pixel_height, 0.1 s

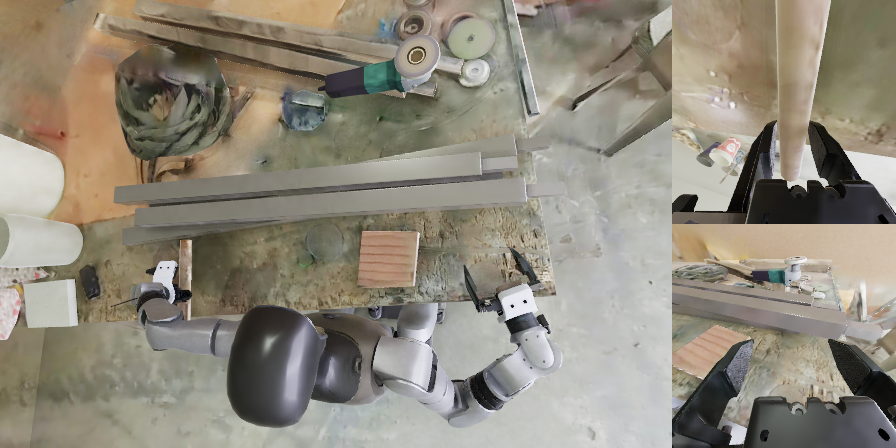R 72 710 9, -35 28 89, 93 3 36, 82. L -718 822 -76, -21 98 -7, 98 21 5, 32. Camera 857, -30 94 12, 95 31 0

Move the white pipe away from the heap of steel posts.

L182296027501497505468
